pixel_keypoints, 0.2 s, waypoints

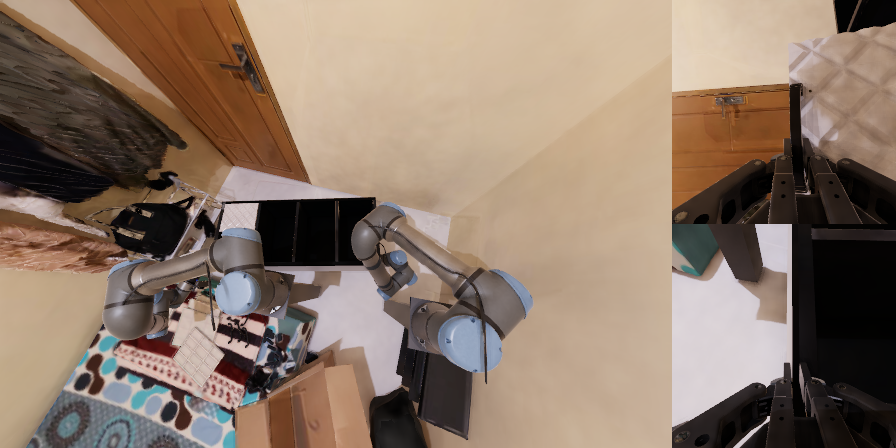R 201 265 1221, -41 31 85, -1 -94 34, 11. L -755 178 1109, 48 -85 21, 6 27 96, 13. Camera 1598, -10 -33 -94

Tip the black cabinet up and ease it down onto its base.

R542555501531560503531558498 L359569491373542483371542498
